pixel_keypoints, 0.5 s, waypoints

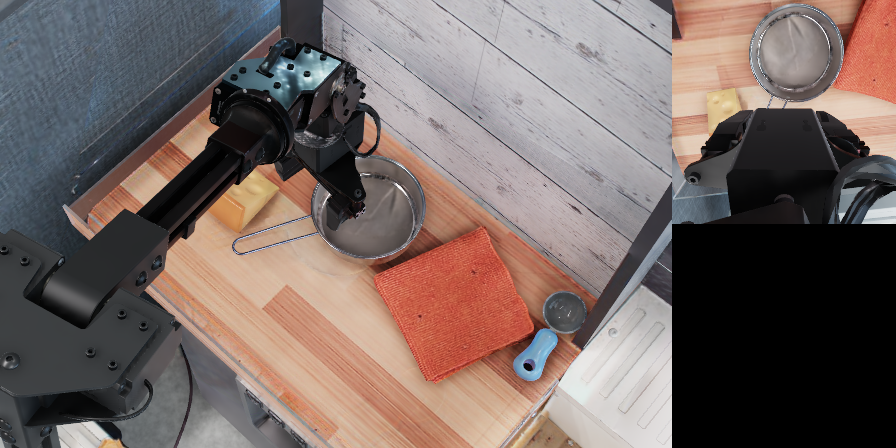R -16 -29 838, -1 44 90, 66 68 -32, 51. Camera 854, 0 -41 -91

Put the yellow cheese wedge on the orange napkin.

R417305517396387514456470516
